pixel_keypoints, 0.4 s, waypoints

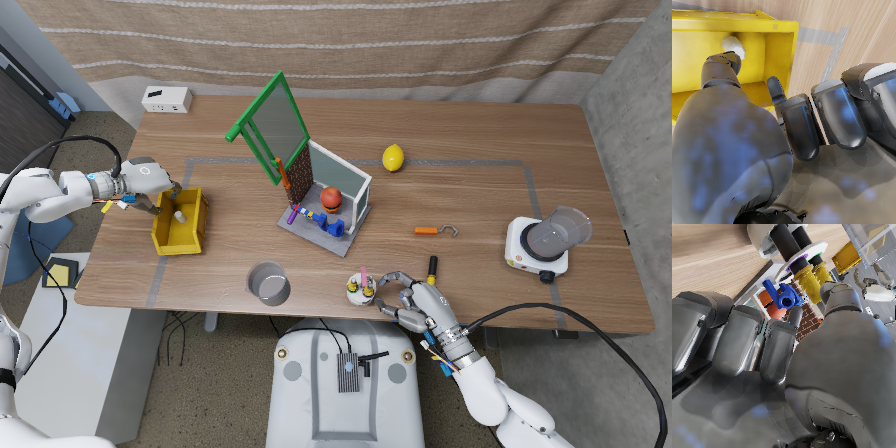R 100 154 759, -82 -1 57, -29 87 -40, 28, tips -55 -143 236, -52 -180 237, -26 -143 137, -5 -145 133, 14 -152 126. L -444 -57 879, -27 29 92, 52 -76 39, 35, tips -61 147 218, -61 192 219, -29 154 120, -8 155 117, 11 162 110. Camera 863, -2 -42 -91

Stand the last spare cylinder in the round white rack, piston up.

R605593459551581461552619459t499502500i499498501l500500500 L321441500339455502322481498t500501500i500499500m500500500
